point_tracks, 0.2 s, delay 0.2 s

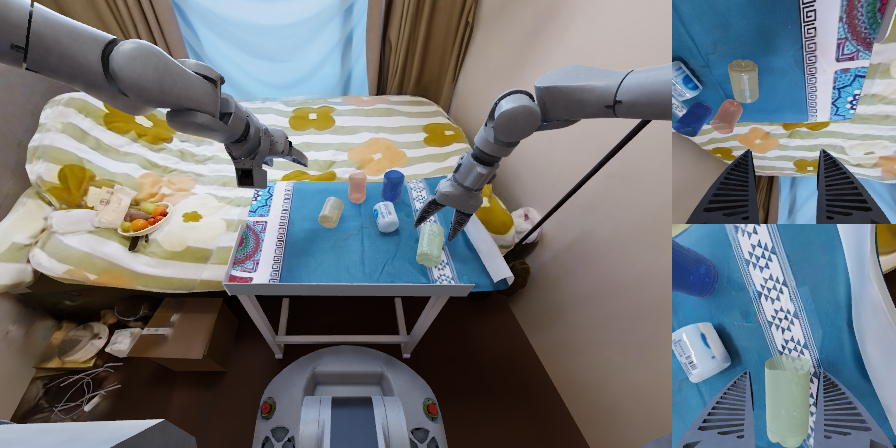R 266 17 741, -17 65 74, 93 35 -9, 87. L -124 -159 701, 20 2 98, -98 -5 20, 86. Base. Head 0 51. Camera 631, -1 -65 -76
0: (455.1, 198.8, 0.651)
1: (414.6, 223.4, 0.745)
2: (452.3, 237.1, 0.736)
10: (266.9, 149.1, 0.584)
11: (268.9, 162.4, 0.712)
12: (307.5, 162.5, 0.691)
base: (0.000, 0.000, 0.000)
head: (0.000, 0.883)

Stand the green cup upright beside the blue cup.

0: (454.0, 200.4, 0.655)
1: (413.8, 224.8, 0.749)
2: (451.8, 238.5, 0.739)
10: (266.9, 149.2, 0.584)
11: (268.6, 162.4, 0.712)
12: (307.8, 162.5, 0.690)
head: (0.000, 0.882)
